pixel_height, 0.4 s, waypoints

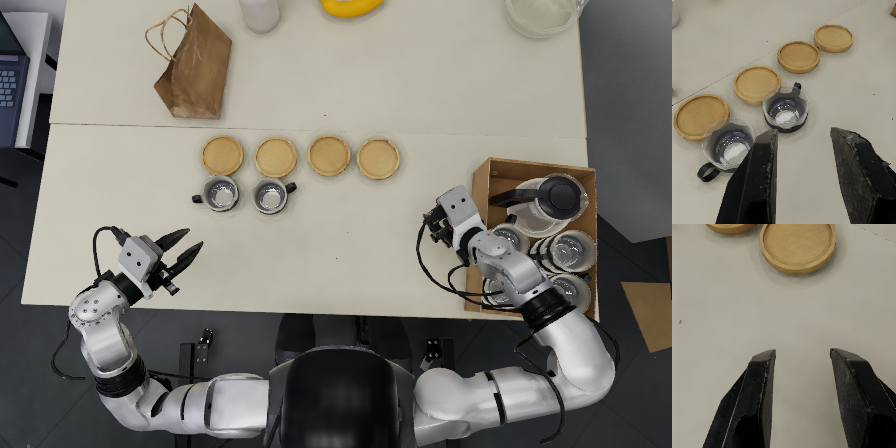R 170 776 161, -40 72 57, 84 4 54, 26. L -247 683 97, 60 43 67, 75 -1 -66, 26. Camera 896, -1 98 18, 100 1 0

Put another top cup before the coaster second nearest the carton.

R528227154502531498502 L190240213500500500501
